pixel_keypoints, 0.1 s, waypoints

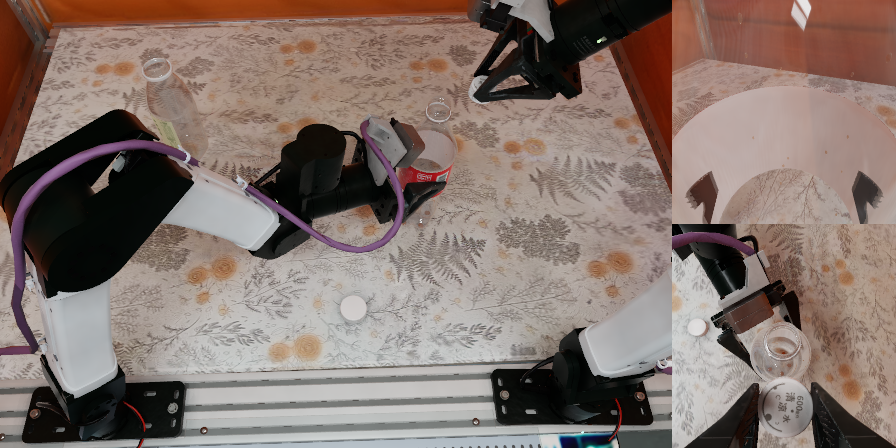R 165 -155 561, -62 29 73, 14 -87 47, 28. L 124 -78 708, 91 -26 34, 40 80 -46, 69. Camera 708, -1 -49 -87

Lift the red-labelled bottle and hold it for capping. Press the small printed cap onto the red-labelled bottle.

R753198505647314505647277499 L514447502604452505579388498
